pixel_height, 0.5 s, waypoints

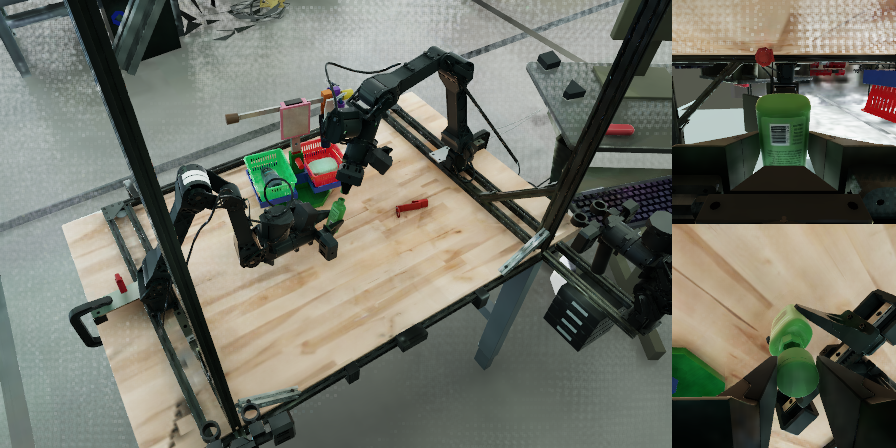R 23 860 900, -25 94 -23, -17 -28 -95, 21. L -4 947 879, 80 9 60, -60 -1 80, 38. Camera 1036, 0 74 67, 100 0 0

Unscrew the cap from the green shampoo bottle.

R389220080522503474479 L335218089500500500462
